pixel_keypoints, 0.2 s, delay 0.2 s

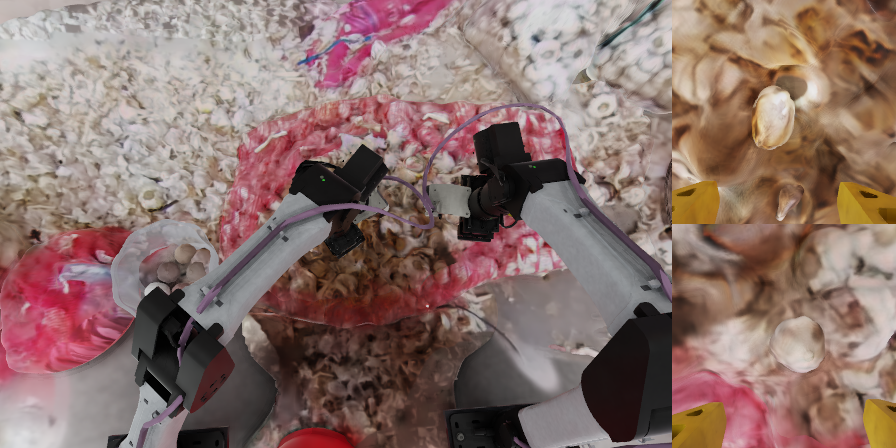R 254 -24 708, 1 12 99, 9 -99 12, 64. L -1 10 702, 2 17 98, 59 80 -15, 53. Camera 789, 0 -34 -94

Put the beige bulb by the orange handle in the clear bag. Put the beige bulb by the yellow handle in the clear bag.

R655465500629516500631448501 L498488499510525501490484499
